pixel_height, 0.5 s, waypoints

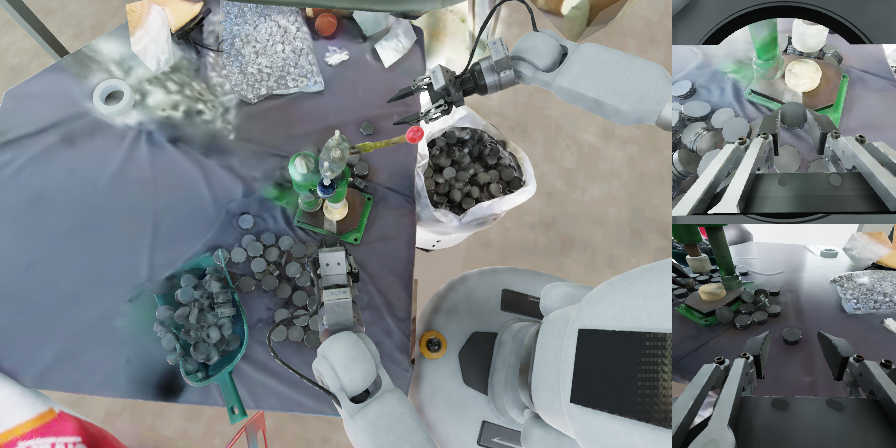R 128 869 488, -91 38 -19, -21 0 98, 53. L -10 889 204, -8 58 81, 99 -1 11, 31. Camera 934, 0 97 26, 100 0 0

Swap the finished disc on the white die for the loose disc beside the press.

R395112065500500500501 L331235062501503501481
